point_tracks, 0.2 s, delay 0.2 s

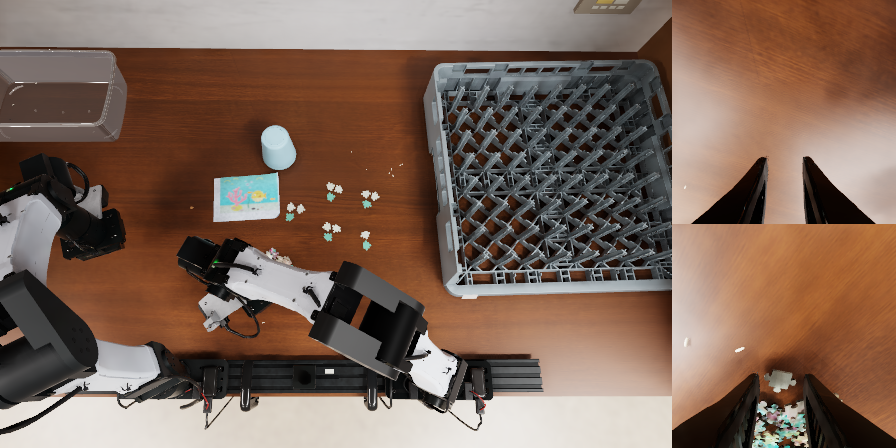R -161 136 863, -3 30 95, -61 -76 22, 30. L -432 43 835, -3 31 95, 94 -32 13, 24. Camera 885, 1 -30 -95
0: (246.0, 281.6, 0.748)
1: (263.3, 301.8, 0.857)
2: (249.1, 282.0, 0.868)
10: (80.4, 227.5, 0.721)
11: (125.0, 242.4, 0.838)
12: (102.4, 249.8, 0.832)

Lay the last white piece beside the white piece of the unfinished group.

0: (246.5, 281.9, 0.756)
1: (264.6, 302.2, 0.864)
2: (250.8, 283.0, 0.876)
10: (80.4, 227.5, 0.721)
11: (124.9, 242.4, 0.838)
12: (102.5, 249.7, 0.832)
